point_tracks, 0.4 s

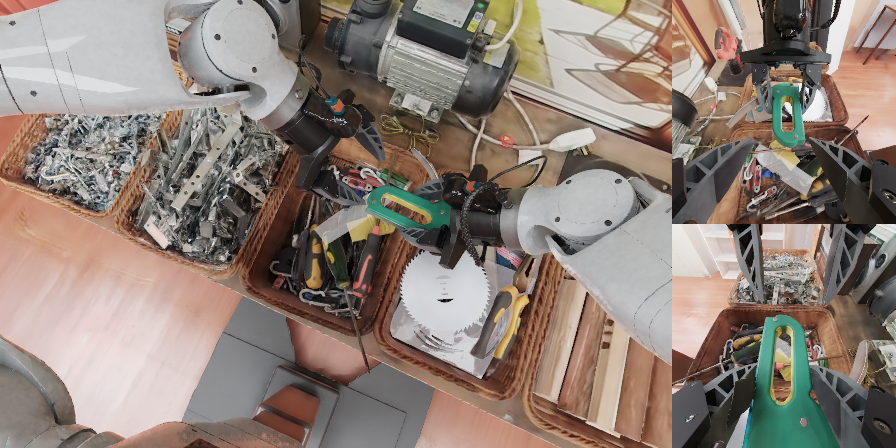R 117 -14 641, -65 -7 76, 40 -88 26, 53. L 45 -66 610, 65 48 59, -41 87 -26, 67. Camera 779, 0 -29 -96
0: (488.4, 219.4, 0.551)
1: (405.7, 236.4, 0.632)
2: (422.9, 193.5, 0.651)
10: (310.2, 125.1, 0.539)
11: (355.8, 203.7, 0.598)
12: (379.7, 151.8, 0.621)

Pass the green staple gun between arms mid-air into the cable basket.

0: (528.7, 275.2, 0.530)
1: (454.9, 272.2, 0.633)
2: (462.5, 252.4, 0.638)
10: (262.1, 92.8, 0.516)
11: (314.2, 178.2, 0.576)
12: (340.7, 124.5, 0.599)
